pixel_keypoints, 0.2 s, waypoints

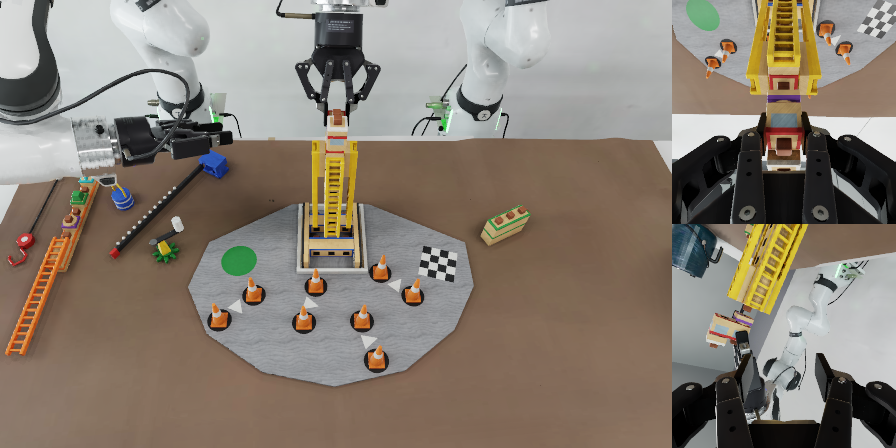R -190 -152 803, 88 -18 43, -47 -41 78, 58. L 1 -175 797, -3 92 40, 100 1 5, 32. Camera 890, 3 -59 -81

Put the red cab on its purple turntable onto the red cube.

R312376500395375497381355502 L501231502506345500494345502
